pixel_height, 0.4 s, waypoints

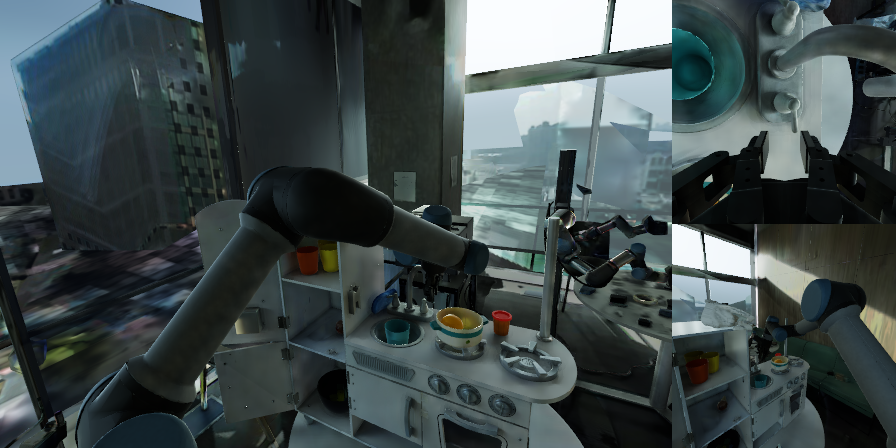R 270 481 953, 4 95 30, 53 -28 80, 29. Camera 585, -2 24 97, 100 7 0

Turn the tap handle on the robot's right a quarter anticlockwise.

R430300081500500499471
